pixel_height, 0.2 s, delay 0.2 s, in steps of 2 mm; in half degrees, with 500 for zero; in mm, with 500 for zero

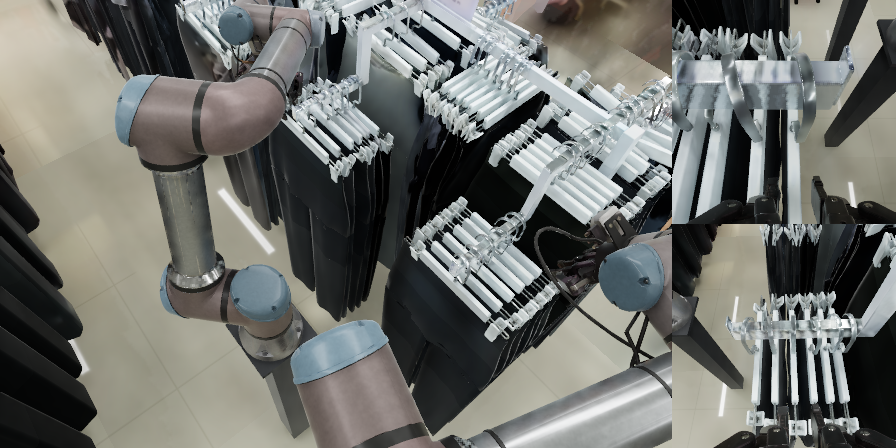R 400 805 430, -29 88 37, 78 0 62, 21. L -123 958 978, 26 90 -34, -79 -1 -61, 29. Camera 2127, 0 84 55, 100 0 0

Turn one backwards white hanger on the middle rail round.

R562271661500500500499 L291119576500500500499
